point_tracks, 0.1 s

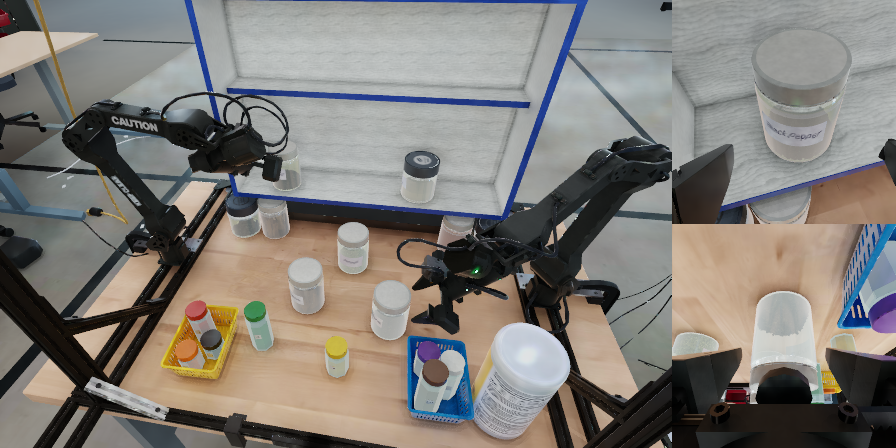R 171 166 782, -64 50 59, -18 65 -74, 80. L -178 -148 905, 37 -11 92, 91 26 -33, 79. Camera 740, -2 -75 -66
0: (465.2, 279.4, 0.711)
1: (417.6, 284.7, 0.819)
2: (417.0, 322.9, 0.745)
10: (232.2, 160.9, 0.794)
11: (280.3, 167.5, 0.889)
12: (246.1, 159.0, 0.921)

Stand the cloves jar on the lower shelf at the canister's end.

0: (459.9, 282.7, 0.719)
1: (413.2, 287.8, 0.826)
2: (412.8, 326.1, 0.752)
10: (232.1, 160.9, 0.794)
11: (280.4, 167.5, 0.889)
12: (245.9, 158.9, 0.921)
